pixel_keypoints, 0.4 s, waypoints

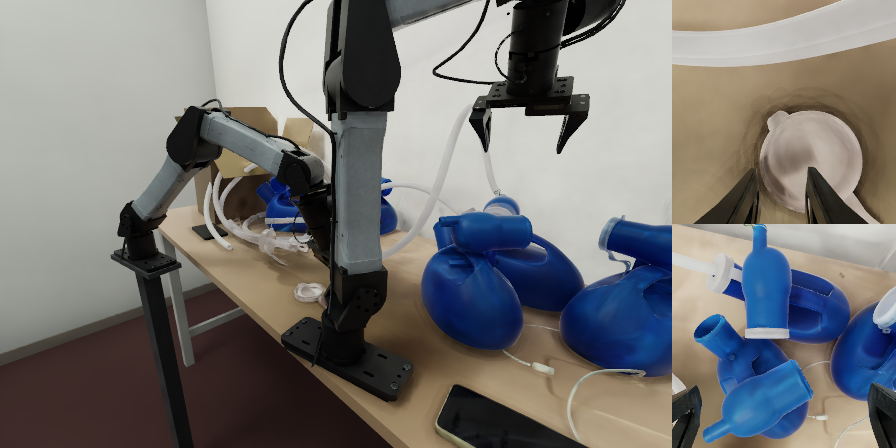R 298 -130 486, 27 73 63, 83 16 -53, 98. L 18 107 665, 35 80 48, 56 23 -80, 29. Camera 333, 0 -95 -30

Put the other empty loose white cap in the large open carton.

R694262500 L487515514514584515499569520
